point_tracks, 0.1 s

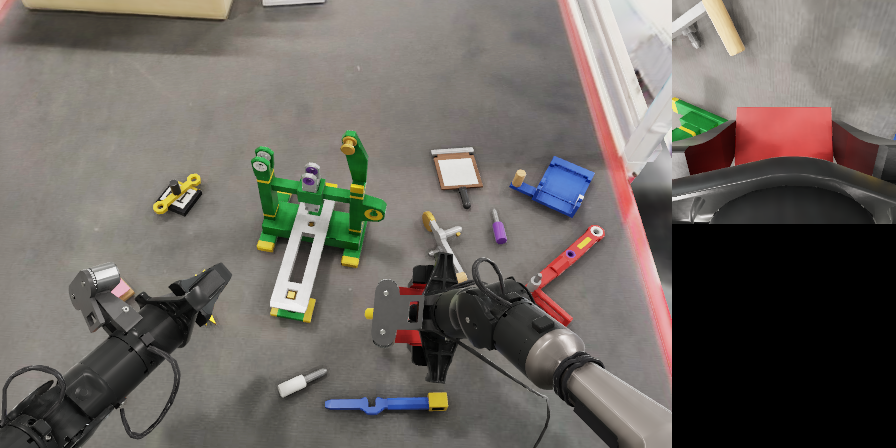R 114 129 774, -17 19 97, -4 98 -20, 76. L -147 67 653, 51 -53 68, -57 38 73, 36. Camera 795, 0 -56 -83
0: (448.1, 312.6, 0.658)
1: (417.3, 281.8, 0.784)
2: (416.8, 351.0, 0.764)
10: (134.7, 350.6, 0.572)
11: (202.4, 287.9, 0.673)
12: (221.6, 273.8, 0.632)

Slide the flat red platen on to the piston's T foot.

0: (430.9, 310.0, 0.651)
1: (396.2, 278.3, 0.768)
2: (391.0, 317.3, 0.766)
10: (154.1, 365.5, 0.568)
11: (234.9, 303.9, 0.659)
12: (247.5, 290.2, 0.614)
